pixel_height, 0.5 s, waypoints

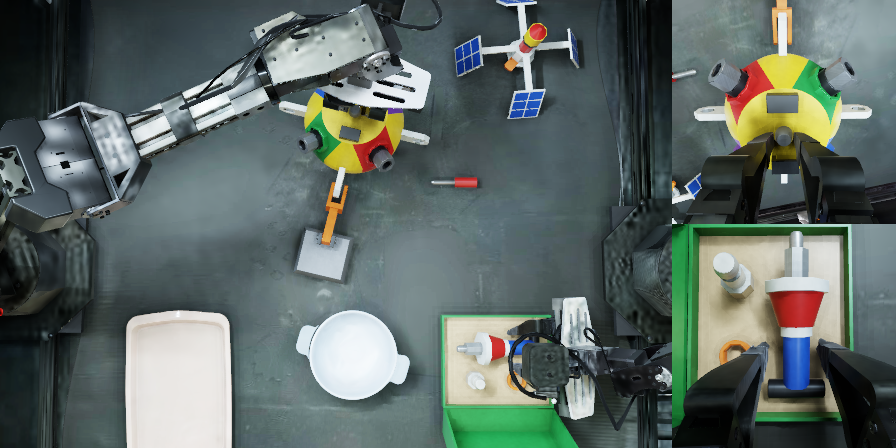R 244 885 -110, -58 82 -1, -2 0 100, 37. L 15 772 208, -1 100 0, -97 -1 25, 16. Camera 907, -1 100 8, 100 1 0

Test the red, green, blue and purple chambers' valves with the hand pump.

R515348020501500501494 L356108135500500500498
